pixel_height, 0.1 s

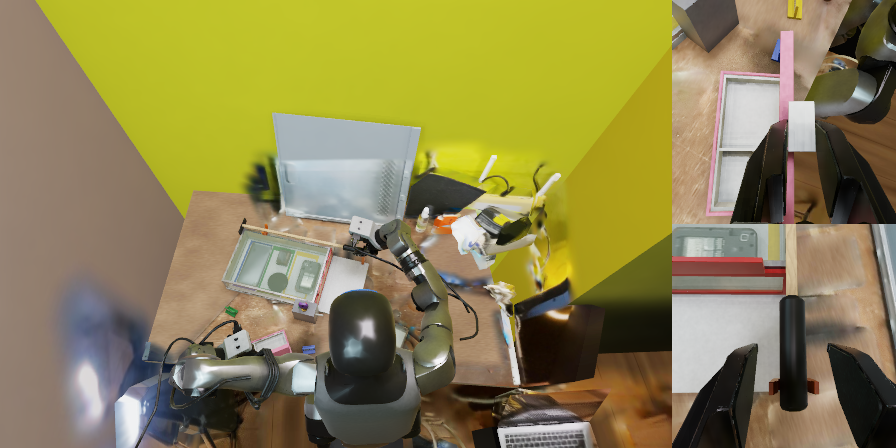R 38 1036 524, -59 79 15, 26 1 97, 42. L -224 1036 213, 68 72 14, 36 -15 -92, 16. Camera 1156, -2 87 50, 100 2 0

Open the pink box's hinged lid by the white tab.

R358246120500500500501 L255359117513507505484
